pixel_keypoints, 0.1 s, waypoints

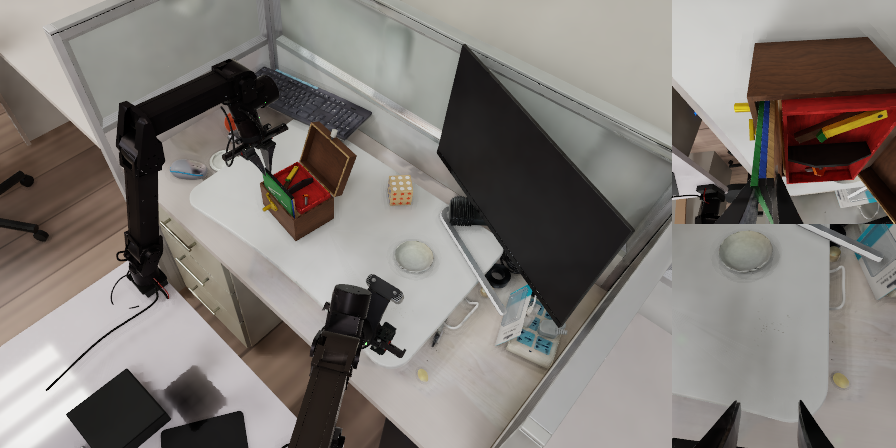R 81 192 1027, 42 -1 91, 80 49 -36, 36. L -167 -128 1255, 26 79 56, 79 -50 35, 12. Camera 1063, 0 -61 -79

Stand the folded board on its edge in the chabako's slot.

R517665501530636500552657502 L415359508435423505428428508
